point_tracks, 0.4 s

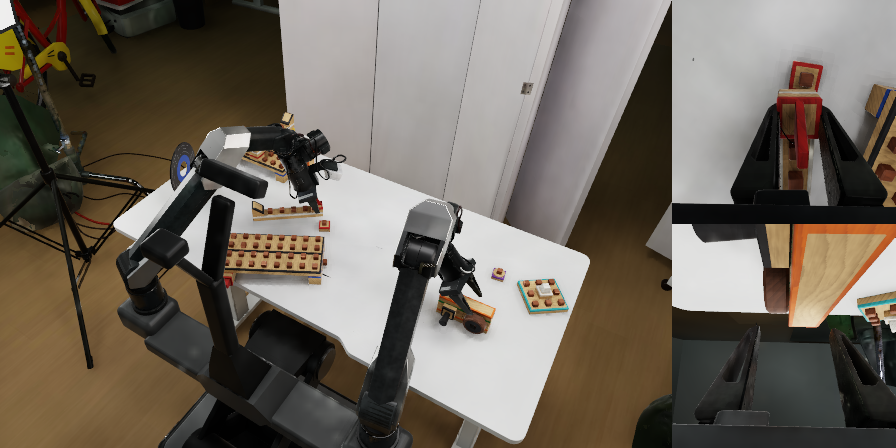R 309 173 1194, 55 78 30, 51 -59 62, 53. L -55 -54 1440, 33 65 68, 11 69 -72, 31. Camera 1042, 0 -72 -69
0: (446.7, 259.7, 1.158)
1: (466.6, 311.2, 1.171)
2: (477.9, 289.4, 1.216)
10: (299.4, 172.9, 1.358)
11: (316.9, 210.6, 1.422)
12: (315.3, 198.3, 1.458)

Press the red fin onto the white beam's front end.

0: (446.7, 259.7, 1.158)
1: (466.5, 311.3, 1.171)
2: (477.9, 289.3, 1.216)
10: (302.6, 175.3, 1.353)
11: (319.3, 210.5, 1.423)
12: (319.5, 205.6, 1.438)
